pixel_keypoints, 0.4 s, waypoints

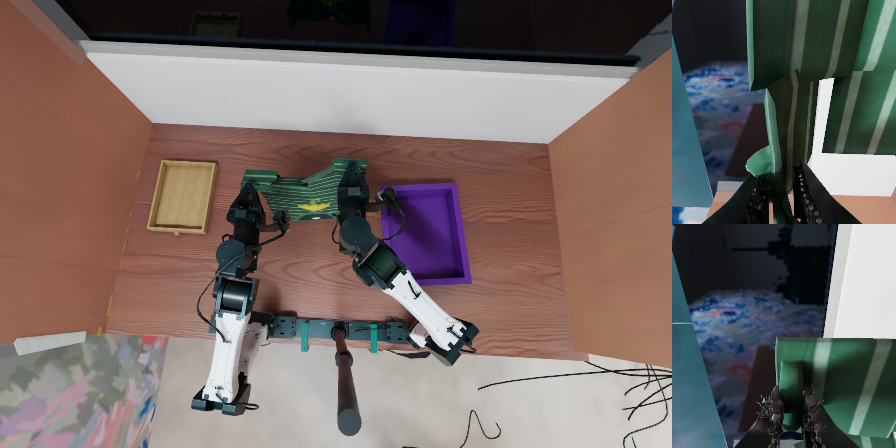R 38 -126 713, 1 -97 25, 2 25 97, 11. L -201 -83 742, 2 -97 24, 2 24 97, 12. Camera 1164, 0 -26 -97

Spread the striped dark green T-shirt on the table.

R519495494519415500518421485 L411521500416449493414444509
